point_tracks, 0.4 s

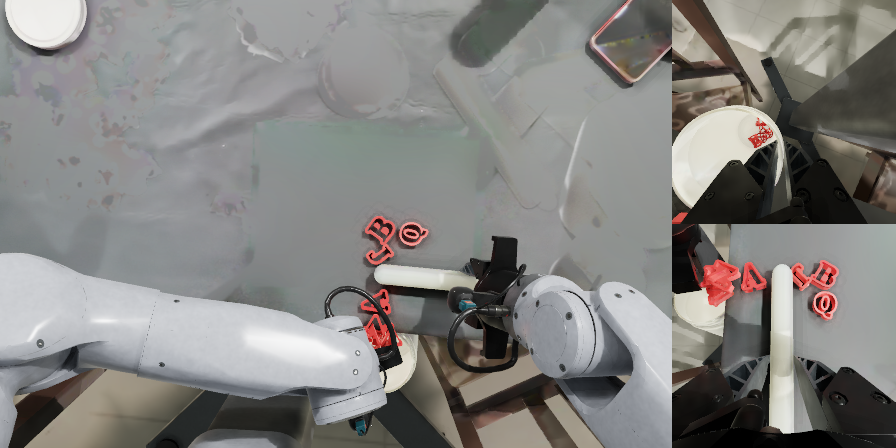R 165 76 796, -27 -11 96, 8 -99 -9, 26. L 21 203 882, 9 22 97, -95 30 2, 5. Camera 819, -5 9 -99
0: (515.1, 305.2, 0.681)
1: (462.0, 300.5, 0.798)
2: (465.7, 265.5, 0.794)
10: (344.0, 366.4, 0.765)
11: (342.1, 368.5, 0.882)
12: (358.8, 363.2, 0.882)

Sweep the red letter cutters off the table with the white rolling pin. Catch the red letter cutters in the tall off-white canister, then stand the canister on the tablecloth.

0: (512.6, 322.3, 0.684)
1: (461.0, 305.6, 0.799)
2: (462.6, 290.4, 0.798)
10: (344.2, 366.2, 0.765)
11: (343.9, 368.0, 0.882)
12: (357.2, 363.8, 0.882)
